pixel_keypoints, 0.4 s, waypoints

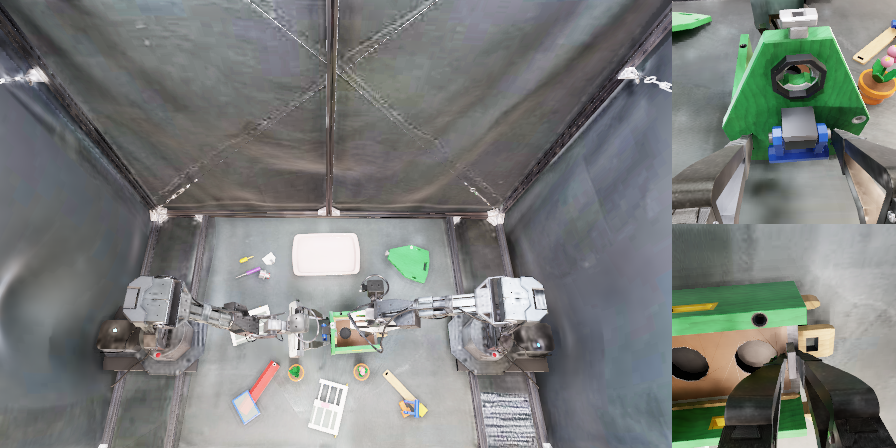R 115 316 1178, 1 44 90, 100 -1 0, 5. L -30 312 1152, 89 16 43, 5 90 -44, 62. Camera 1243, 3 -44 -90

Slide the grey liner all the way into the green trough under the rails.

R537644500531657500536657500 L448656498486680498485638498
